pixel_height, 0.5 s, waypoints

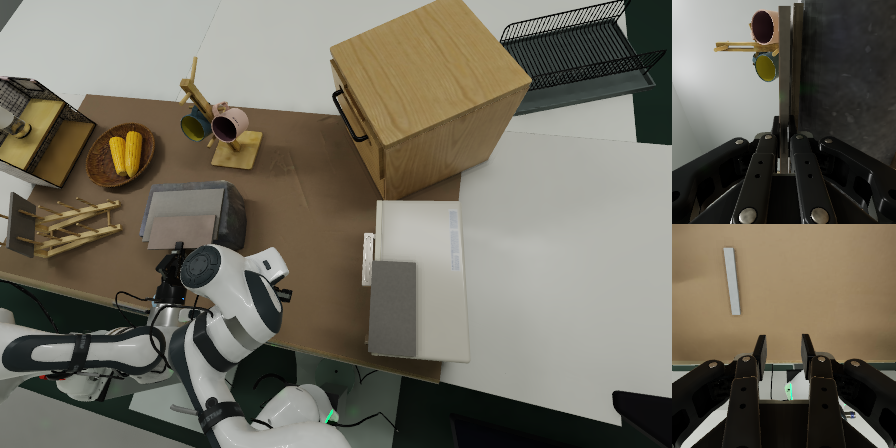R -270 775 99, 0 100 0, 98 0 -22, 34. L -566 792 244, 2 0 100, 1 100 0, 9. Camera 921, -14 93 34, 99 15 0

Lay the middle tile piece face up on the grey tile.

R275296146500499501499 L180247131500500500491
